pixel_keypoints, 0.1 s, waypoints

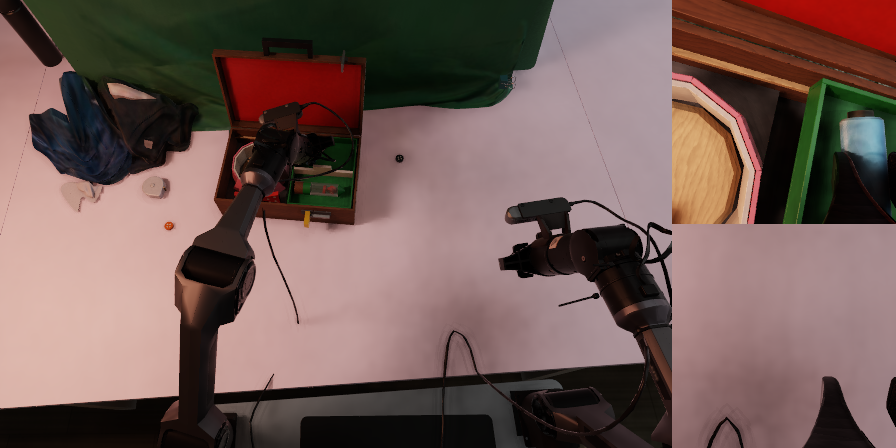R 332 61 776, -2 13 99, 99 -15 4, 33. L -62 -162 980, 19 -12 98, 95 -22 -21, 23. Camera 903, -2 -42 -91

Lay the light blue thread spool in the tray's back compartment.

R724546500674555500703548500 L457389508480389508465395506
